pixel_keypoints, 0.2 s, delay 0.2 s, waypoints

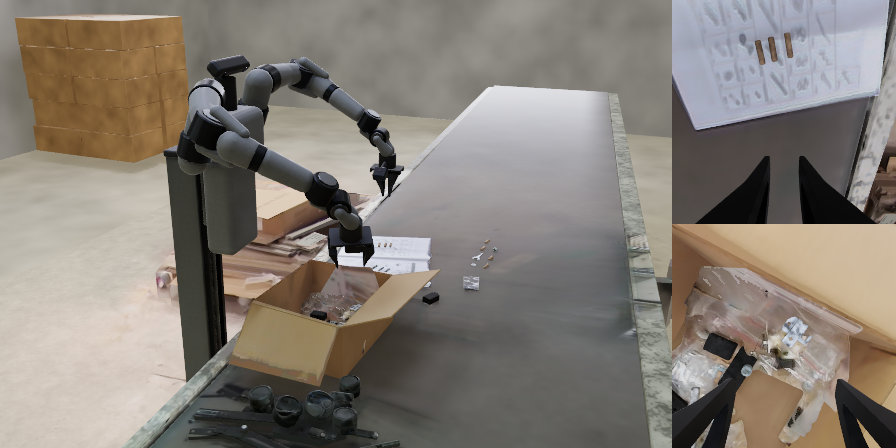R 37 97 1670, 1 77 64, 100 -6 5, 64. L 168 -103 2218, 0 94 34, -95 -11 30, 18. Camera 839, 0 -94 -34

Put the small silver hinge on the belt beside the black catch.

R509532504493585506523583505 L551402500542453501557455499
